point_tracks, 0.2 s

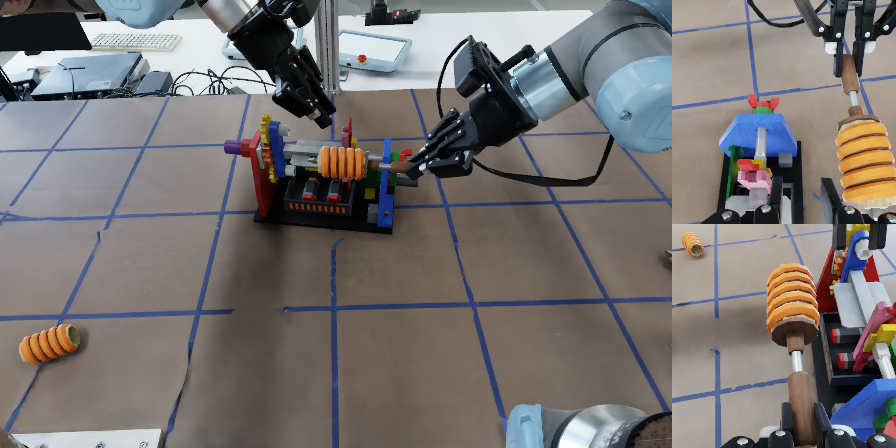R 121 -86 585, -67 41 62, 15 -74 65, 17. L -17 -173 603, 59 59 56, -15 76 -64, 29. Camera 612, -2 -65 -76
0: (487.2, 122.1, 0.510)
1: (415.4, 175.8, 0.573)
2: (415.6, 159.8, 0.597)
10: (273.2, 50.0, 0.536)
11: (322.4, 123.2, 0.588)
12: (327.7, 105.2, 0.619)

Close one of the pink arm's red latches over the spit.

0: (487.2, 122.0, 0.510)
1: (415.4, 171.9, 0.578)
2: (415.6, 163.3, 0.592)
10: (284.4, 37.8, 0.570)
11: (331.2, 107.4, 0.620)
12: (335.7, 91.2, 0.652)
